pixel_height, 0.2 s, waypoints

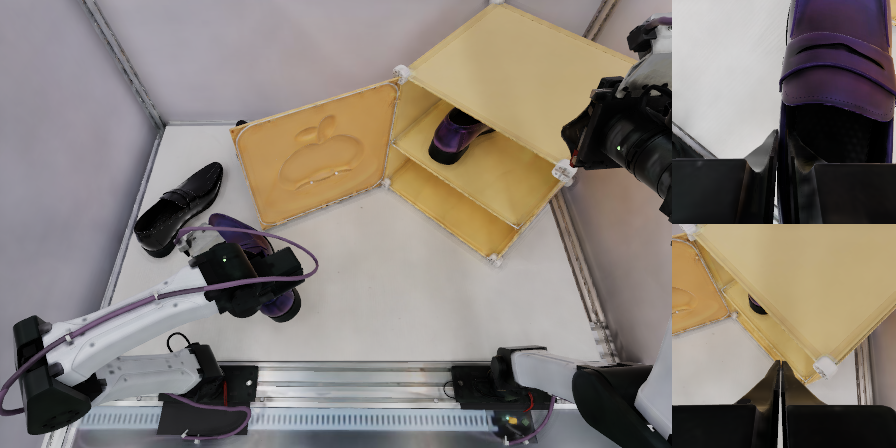R 303 381 367, -6 37 93, 100 -1 7, 0. L -208 701 277, -41 73 55, 72 -10 68, 6. Camera 859, -2 86 51, 100 3 0

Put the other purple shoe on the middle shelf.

R571128479500500500500 L235292179494519493494
